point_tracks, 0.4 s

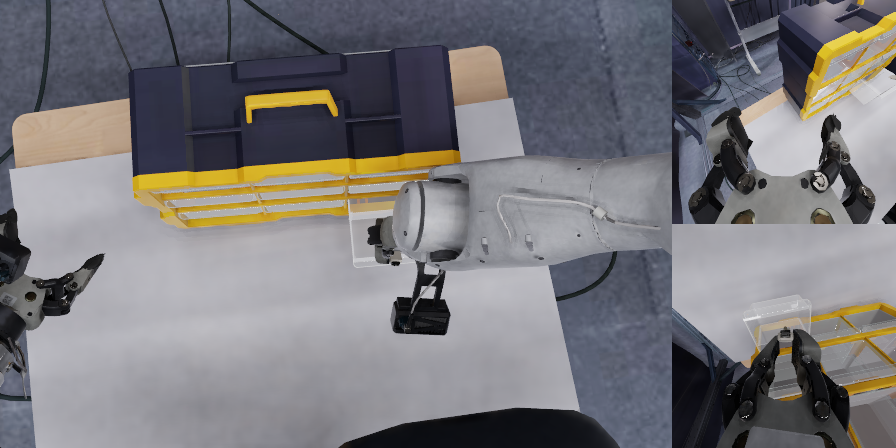R 78 27 1123, -16 15 98, -99 -5 -15, 16. L -332 16 1001, 36 -76 54, 91 42 -2, 99. Camera 1275, 0 -16 -99
0: (416.3, 231.3, 1.006)
1: (407.1, 244.6, 1.126)
2: (380.7, 243.3, 1.120)
10: (0.6, 320.1, 0.936)
11: (103.5, 258.6, 1.000)
12: (13.3, 216.8, 1.002)

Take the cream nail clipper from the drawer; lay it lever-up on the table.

0: (434.9, 238.8, 0.997)
1: (399.9, 265.0, 1.107)
2: (386.2, 261.0, 1.101)
10: (28.0, 344.3, 0.984)
11: (129.4, 293.6, 1.034)
12: (63.7, 243.0, 1.033)
